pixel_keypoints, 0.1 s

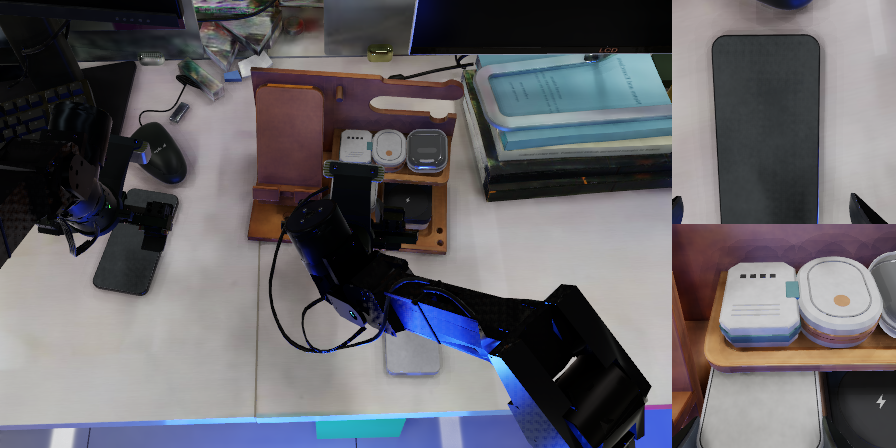R 22 -27 925, 8 -51 86, 100 8 -4, 63. L -277 9 893, 4 25 97, 98 16 -8, 87. Camera 854, 1 -49 -87

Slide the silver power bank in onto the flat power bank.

R510540511491468510536472512 L252472500329521500246500500
